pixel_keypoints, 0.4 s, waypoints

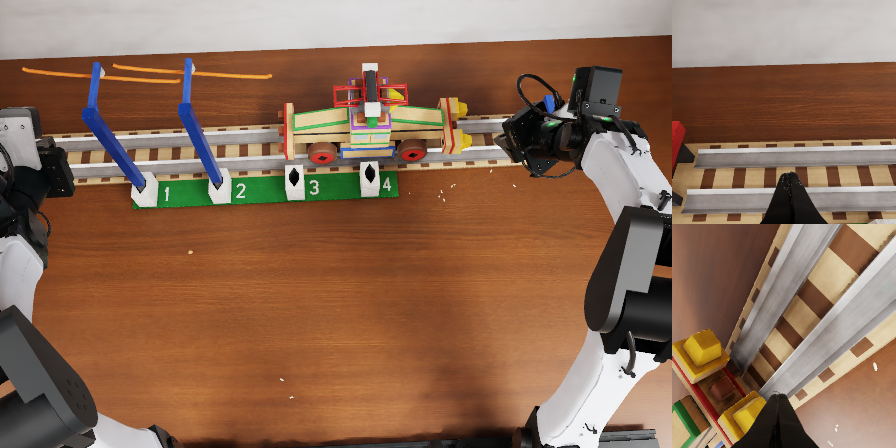R 277 -143 935, -40 -17 90, 47 81 36, 0. L -427 -118 830, -7 -65 75, 100 -5 4, 0. Camera 899, 0 -37 -93

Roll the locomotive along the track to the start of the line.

R719373490664360491667375491 L206489548242417544228418545
